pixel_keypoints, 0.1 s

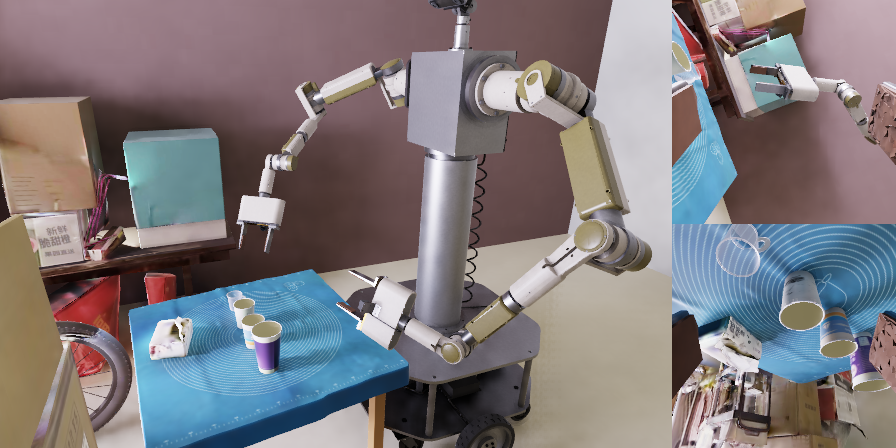R -270 77 1465, -16 97 -18, 96 10 -28, 84. L 33 168 1138, -74 -37 55, 34 -93 -17, 84. Camera 783, 0 -94 -34

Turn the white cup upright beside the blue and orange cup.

R428472508408522508433527509 L550631500520568499506626501
